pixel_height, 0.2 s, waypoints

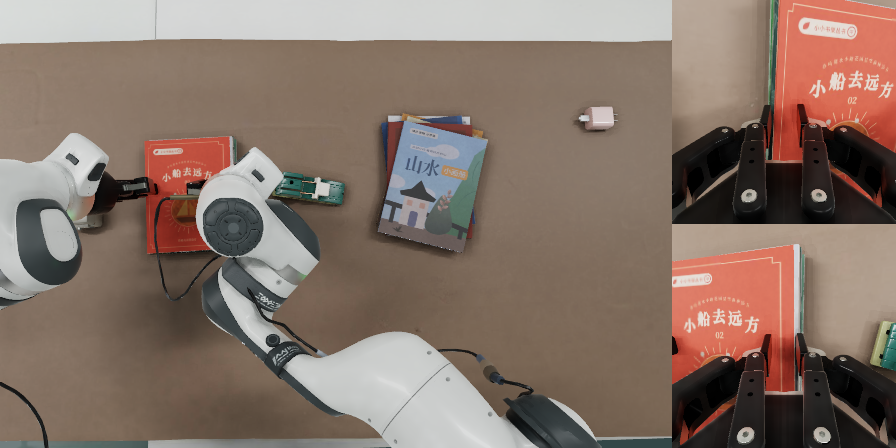R -208 806 167, -27 90 34, 96 27 5, 26. L -360 810 154, 24 95 19, 96 -27 11, 26. Camera 861, 0 99 11, 100 0 0

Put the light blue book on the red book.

R236180078499502499501 L147190074502500497501
